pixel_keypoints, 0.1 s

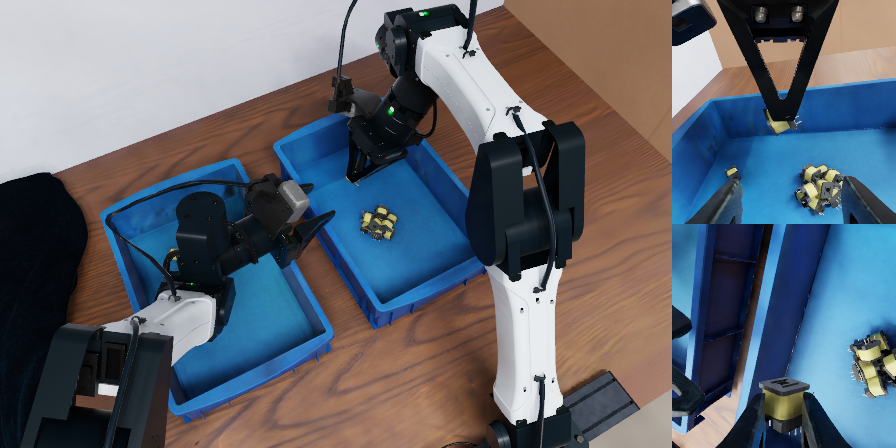R 32 -76 834, -45 60 66, 66 -27 70, 14. L -28 -29 816, 79 -45 42, 58 76 -28, 47. Camera 834, 0 -53 -85

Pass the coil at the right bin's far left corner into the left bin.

R566333493515426495528421491 L414522510498489511472441510
